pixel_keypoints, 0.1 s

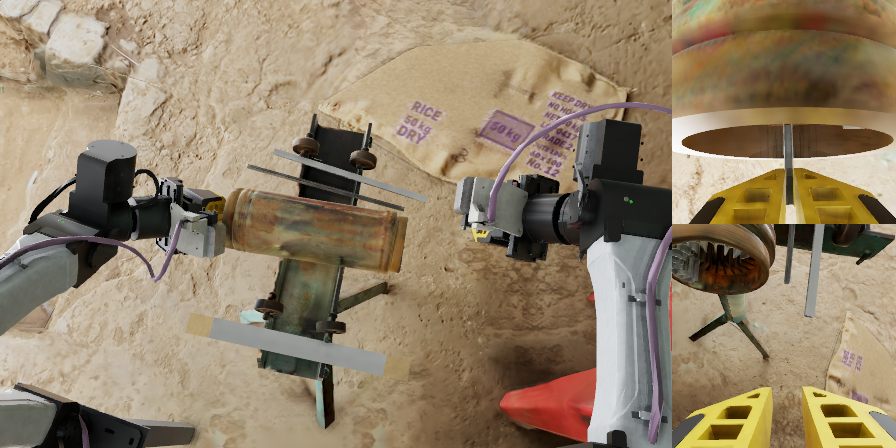R 187 -9 797, -54 -3 84, 17 -98 8, 15. L -159 -17 884, 80 -8 60, -12 95 28, 4. Camera 1654, 0 -32 -95

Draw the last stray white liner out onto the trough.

R723492500643513500647467500 L289492496371491502371471504
